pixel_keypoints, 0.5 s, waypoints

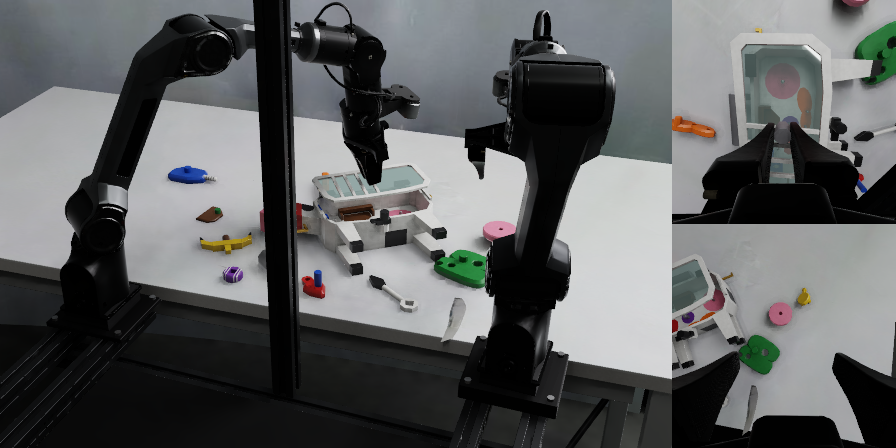R 267 -78 1289, 7 54 84, 99 6 -12, 100. L 58 -84 1445, 18 83 53, 32 46 -83, 16. Camera 740, 0 -87 -49

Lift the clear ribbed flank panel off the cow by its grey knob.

R691341500 L469296579486383589479379576
